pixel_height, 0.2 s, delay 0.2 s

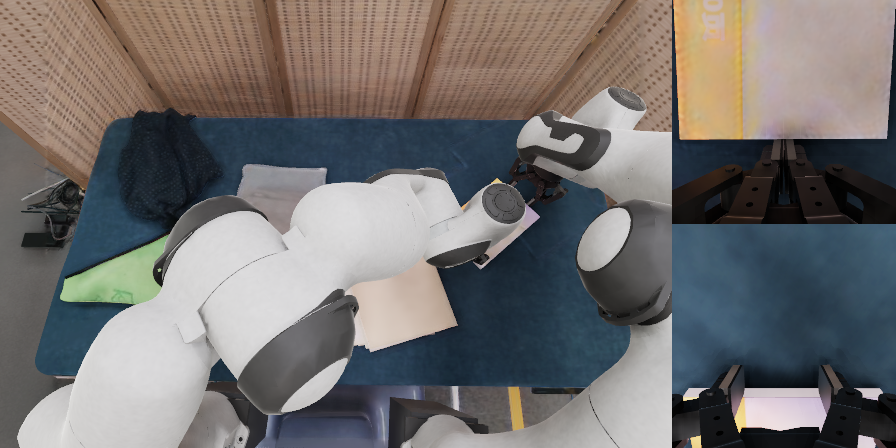R 474 839 408, -11 99 -8, 64 1 -77, 52. L 291 837 259, 10 99 8, 64 0 -77, 2. Camera 858, -1 93 36, 100 1 0

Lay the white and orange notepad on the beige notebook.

R521194024498501501501 L461245025500500499498
